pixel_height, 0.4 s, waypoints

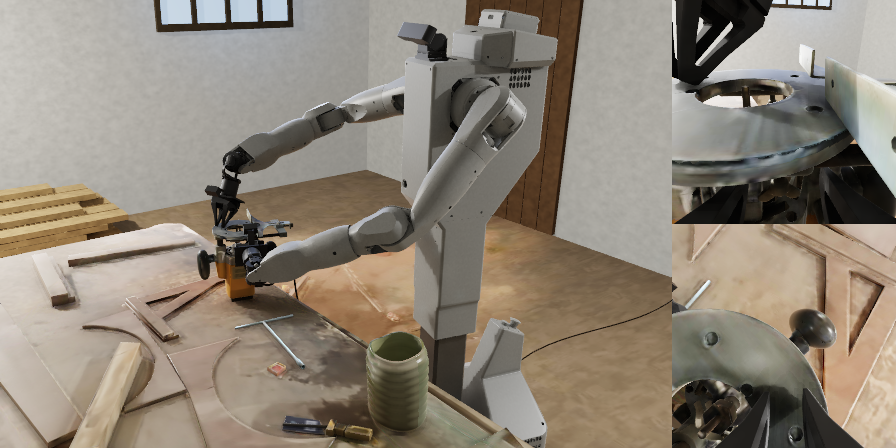R -379 724 1986, -22 86 -47, -91 -1 41, 21. L -286 780 1937, -25 -2 97, 97 0 25, 44. Camera 990, 0 34 94, 100 0 0

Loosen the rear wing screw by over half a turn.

R221225260502500500499 L249246209507465503502
